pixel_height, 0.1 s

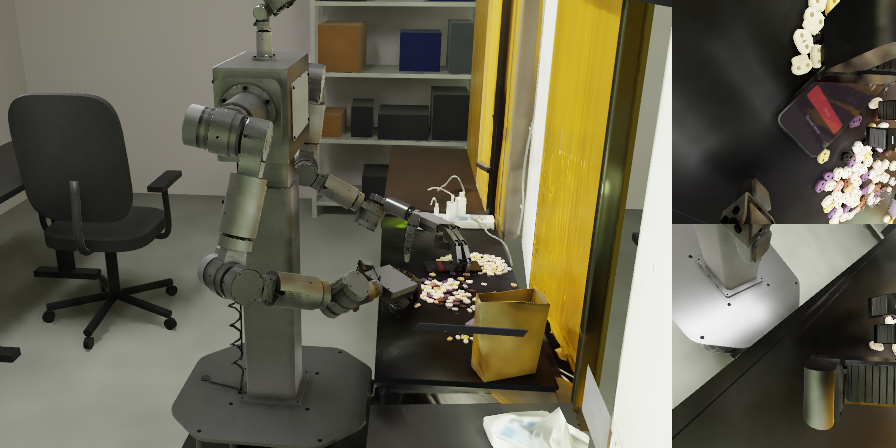R 113 827 1664, -29 87 39, -94 -18 -29, 123, tips -60 -30 152, -101 -167 147, -81 -194 141, -5 -90 64. L 276 830 1957, -34 87 -36, 91 22 -34, 124, tips -61 50 146, -92 188 127, -75 221 118, -11 105 32. Base. Camera 856, 0 34 94, 100 0 0

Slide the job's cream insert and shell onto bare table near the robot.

R378304029499494500499t500500500i500500500m500499500r500500500 L427261026500495501499t500500500i500500500m500499500r500500500 B500500500
